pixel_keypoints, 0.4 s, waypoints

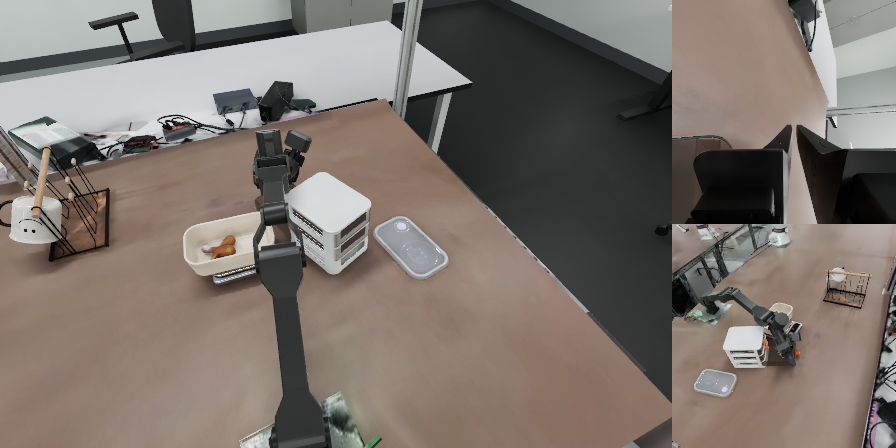R -108 -174 1030, 22 -32 92, 39 -84 -39, 5. Camera 736, 0 -67 -74

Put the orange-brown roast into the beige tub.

R448416486459416491465397486
